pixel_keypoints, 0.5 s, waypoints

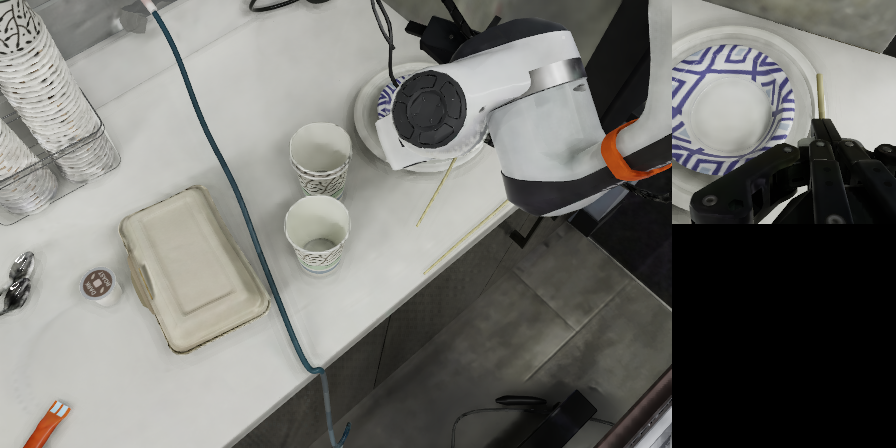R 193 -144 821, 32 -14 94, 87 44 -23, 4. Camera 777, -1 -46 -89

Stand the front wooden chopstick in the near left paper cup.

R520355291545280284560287286
